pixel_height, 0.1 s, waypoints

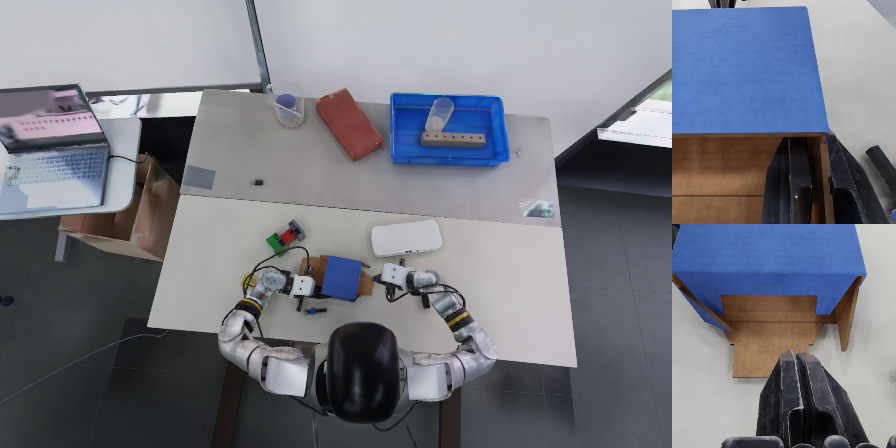R 124 1046 192, -75 64 15, 18 -2 98, 0. L -9 1058 149, 92 34 -17, -19 1 -98, 3. Camera 1084, 1 95 32, 100 -1 0

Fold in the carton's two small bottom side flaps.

R379268030496501494500 L328296026500500500497
